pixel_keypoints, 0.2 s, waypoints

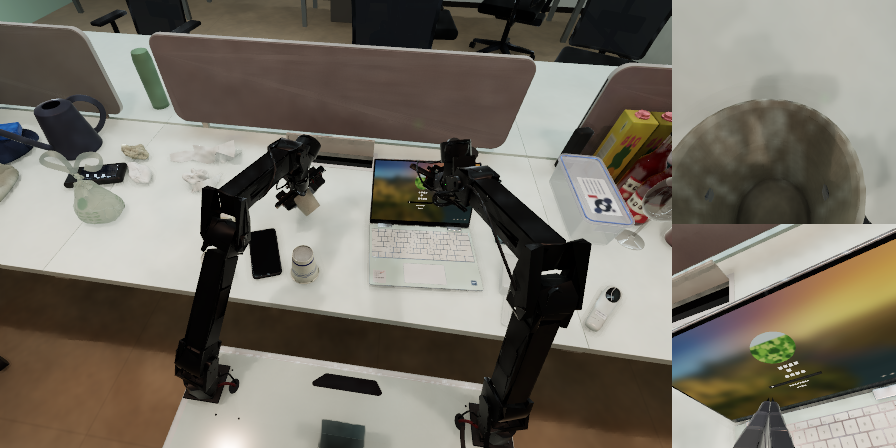R 254 -108 912, -2 -13 99, 88 47 8, 0. L -97 -76 1032, 1 35 94, 74 -63 23, 62. Camera 810, 0 -65 -76

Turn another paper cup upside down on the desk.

R612439500593436500600441500 L456434510475458501457482500
